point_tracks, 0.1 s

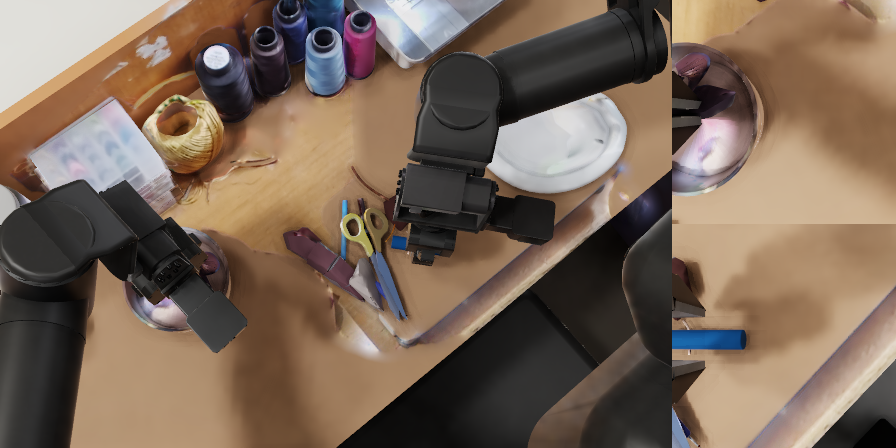R 115 20 946, 0 26 97, -16 95 -26, 33. L -190 66 883, 0 26 96, -72 67 -19, 6. Camera 965, 0 -26 -96
0: (435.7, 214.0, 0.830)
1: (426.1, 219.6, 0.953)
2: (421.1, 258.6, 0.939)
10: (158.1, 256.5, 0.767)
11: (172.9, 285.4, 0.880)
12: (189.0, 270.9, 0.885)

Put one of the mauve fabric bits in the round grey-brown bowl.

0: (436.3, 216.0, 0.834)
1: (426.6, 221.4, 0.956)
2: (421.9, 260.2, 0.943)
10: (159.5, 258.5, 0.773)
11: (176.0, 285.9, 0.887)
12: (188.4, 274.8, 0.891)
